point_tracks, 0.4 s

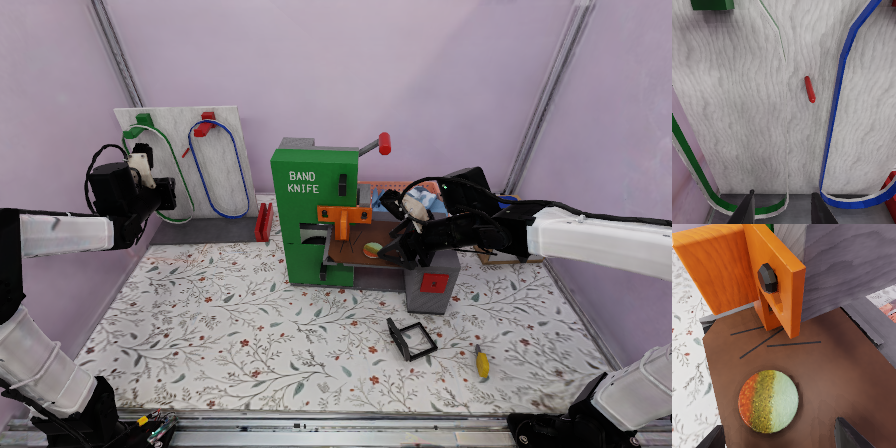R 109 41 657, -72 19 67, 47 -58 67, 63. L -419 -102 783, -4 -50 87, 100 -2 3, 36. Camera 647, -1 -77 -64
0: (444.7, 234.1, 0.577)
1: (381.6, 257.0, 0.629)
2: (396.2, 231.8, 0.685)
10: (140.6, 204.0, 0.679)
11: (176.2, 182.1, 0.784)
12: (153.1, 182.5, 0.782)

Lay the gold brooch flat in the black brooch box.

0: (440.6, 231.5, 0.572)
1: (376.9, 255.8, 0.619)
2: (390.0, 228.8, 0.676)
10: (140.6, 204.0, 0.679)
11: (176.3, 182.1, 0.784)
12: (153.1, 182.6, 0.782)
